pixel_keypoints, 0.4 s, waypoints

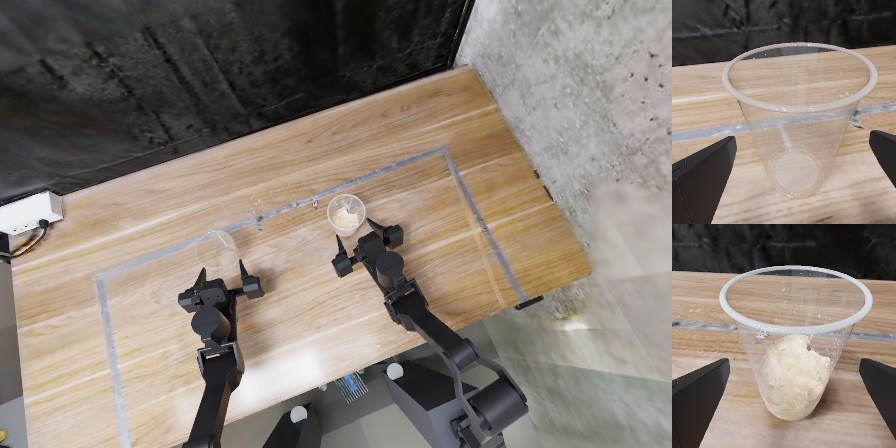R 46 17 879, -46 -69 56, 88 -46 15, 85. L -278 109 850, -20 -78 59, 98 -21 6, 86. Camera 932, 0 -29 -96

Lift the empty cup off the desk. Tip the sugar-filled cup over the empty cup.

R539558538497517525532489524 L391626541410551527368565527
